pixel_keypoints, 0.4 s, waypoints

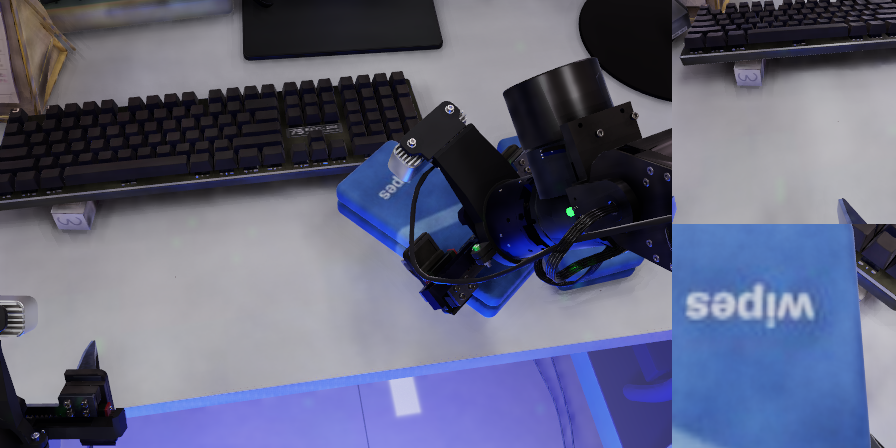R 93 10 626, -44 14 89, 66 -62 42, 77. L -227 100 550, -1 -47 88, 100 0 1, 79. Camera 611, 0 -55 -84

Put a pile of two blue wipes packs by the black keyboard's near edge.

R516468542419598506446483509 L138872500270698500139699500
